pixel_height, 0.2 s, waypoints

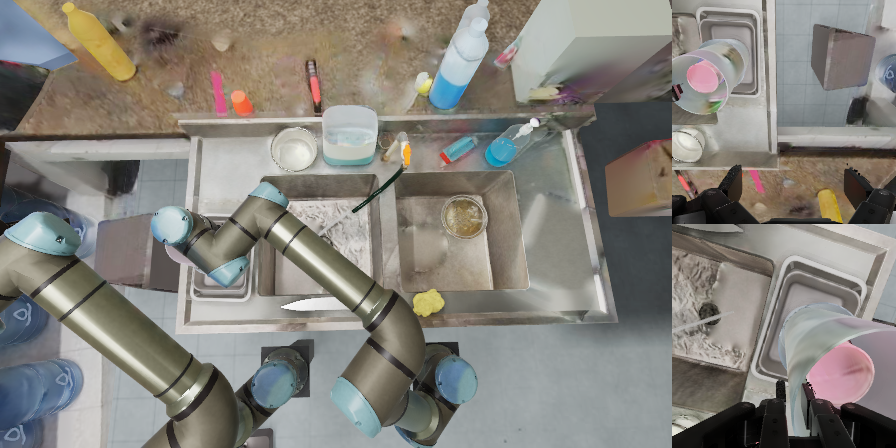R -335 973 206, -8 99 14, -96 -4 -28, 16. L -589 713 173, -1 91 42, -100 0 -2, 87. Camera 1575, 0 97 24, 100 0 0

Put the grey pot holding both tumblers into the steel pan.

R215235602500500500506 L046224862500500500501
